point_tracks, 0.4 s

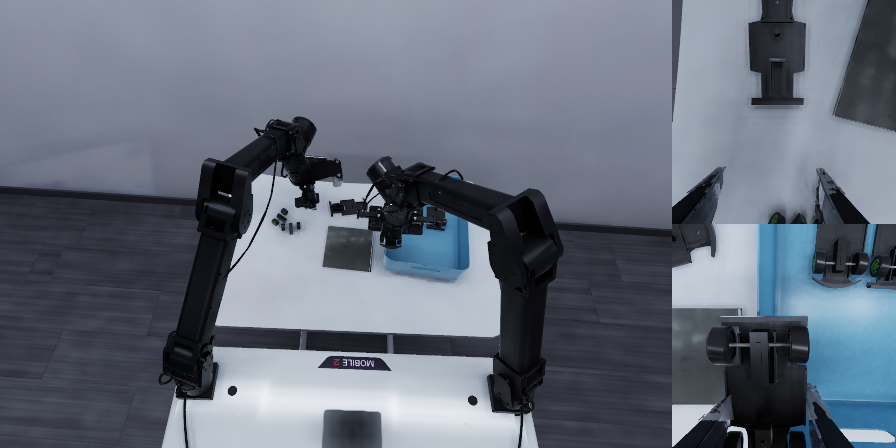R 134 14 984, 1 36 93, 100 9 -4, 49. L -63 -73 1085, 25 50 83, 12 83 -54, 61. Camera 938, 1 -54 -84
0: (398.5, 210.6, 0.872)
1: (377.3, 228.6, 0.986)
2: (406.0, 231.3, 0.983)
10: (297.4, 169.0, 0.985)
11: (313.7, 209.0, 1.063)
12: (311.0, 184.7, 1.106)

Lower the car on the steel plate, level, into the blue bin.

0: (422.4, 211.1, 0.872)
1: (401.9, 226.9, 0.987)
2: (425.1, 229.5, 0.984)
10: (310.2, 170.4, 0.991)
11: (325.3, 209.9, 1.069)
12: (322.0, 186.0, 1.112)
